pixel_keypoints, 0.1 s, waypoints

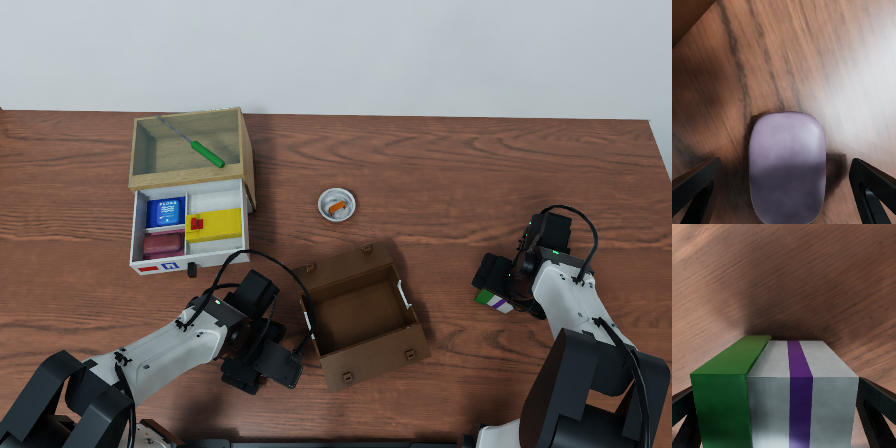R 323 126 862, 6 24 97, 88 45 -17, 90. L -129 260 836, 22 53 82, -40 81 -42, 79. Camera 879, -1 -46 -89

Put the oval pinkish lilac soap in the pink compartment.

R688587500650584496683609504 L406677499425729510439686489
